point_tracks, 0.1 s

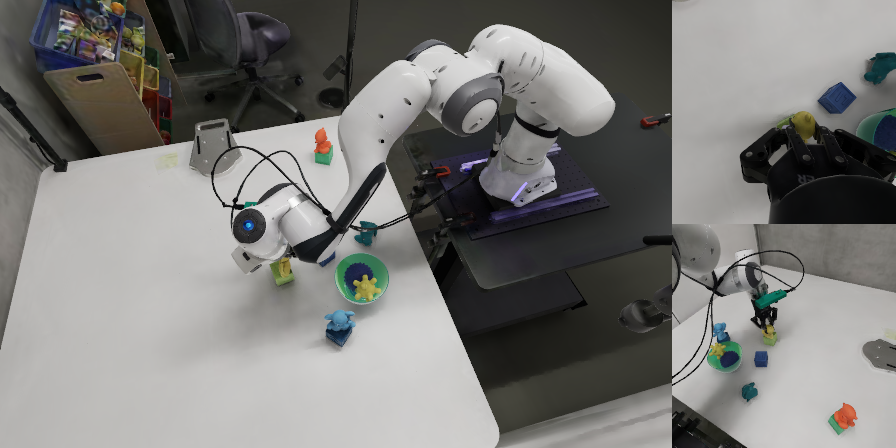R -147 84 1049, 6 23 97, 99 8 -8, 33. Camera 1040, 0 -54 -84
0: (274.2, 246.4, 0.933)
1: (274.4, 253.0, 1.051)
2: (292.9, 254.6, 1.047)

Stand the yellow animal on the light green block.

0: (271.7, 249.1, 0.937)
1: (277.2, 256.2, 1.054)
2: (284.3, 256.9, 1.052)
